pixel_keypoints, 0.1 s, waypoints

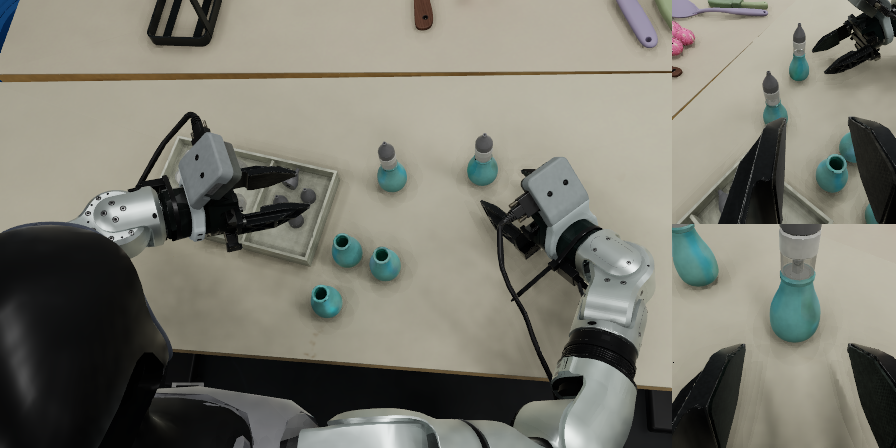R 202 -38 757, -47 -52 71, 81 -58 10, 55. L -46 -34 668, 92 -20 33, 33 85 -42, 32. Camera 742, -18 -37 -91

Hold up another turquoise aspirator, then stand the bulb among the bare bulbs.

R718501539624450534675395534 L340485499464485499447418501
